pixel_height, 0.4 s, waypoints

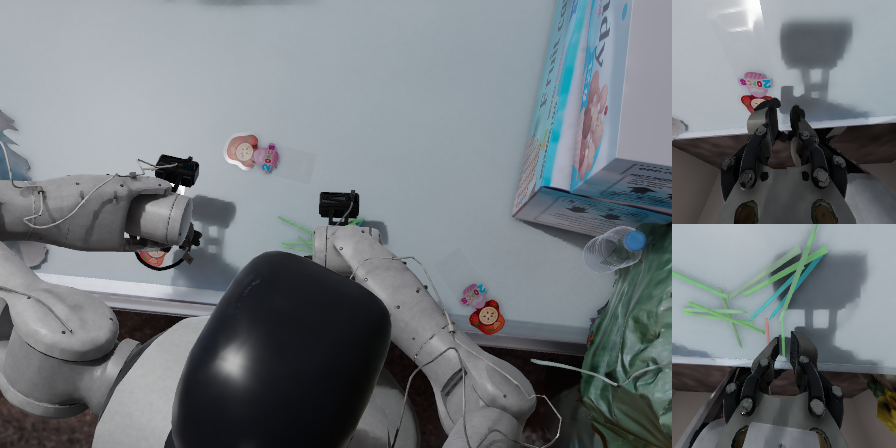R 18 1726 180, 0 100 0, 100 0 -1, 15. L -273 1685 231, -1 100 0, 98 1 -21, 13. Camera 1737, 0 99 15, 100 0 0

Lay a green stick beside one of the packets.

R346270012500500500490 L179238053500501499501
